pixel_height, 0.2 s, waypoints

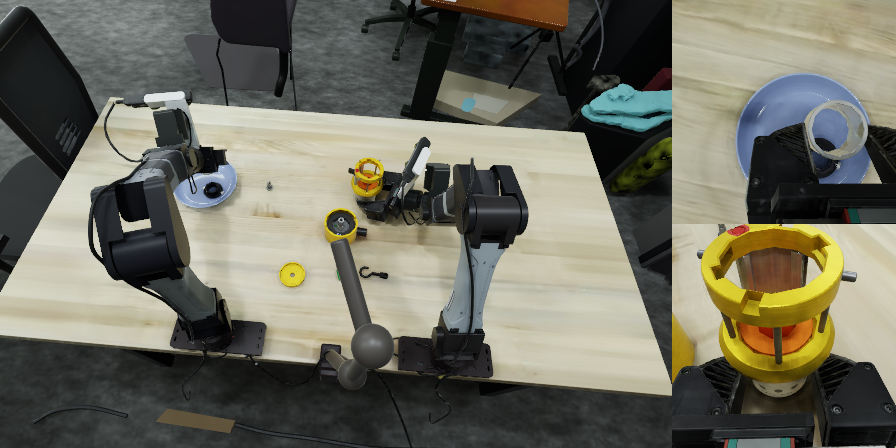R 98 820 572, -84 34 41, 44 0 90, 56. L -324 743 617, -7 75 66, 99 0 11, 52. Camera 846, 2 87 50, 100 -2 0

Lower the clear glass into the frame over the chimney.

R365193026500500500459 L219155126504517501494
